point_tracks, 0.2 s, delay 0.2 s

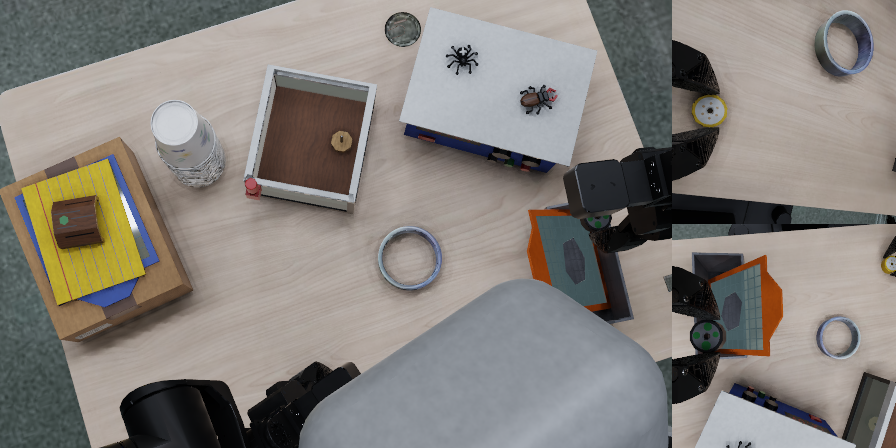R 292 -8 1088, -23 18 96, -16 -98 15, 33. L 4 209 1201, 40 -11 91, 55 83 -14, 33. Camera 1233, 0 -16 -99
0: (651.3, 194.5, 0.974)
1: (598.4, 239.9, 1.084)
2: (589.1, 194.6, 1.092)
10: (297.2, 419.9, 1.091)
11: (350.4, 409.2, 1.197)
12: (327.2, 373.2, 1.204)

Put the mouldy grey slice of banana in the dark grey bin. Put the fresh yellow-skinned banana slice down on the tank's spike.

0: (664.1, 229.0, 1.007)
1: (611.2, 268.4, 1.117)
2: (601.7, 229.8, 1.124)
10: (297.3, 419.8, 1.091)
11: (348.9, 406.8, 1.198)
12: (328.7, 375.5, 1.204)
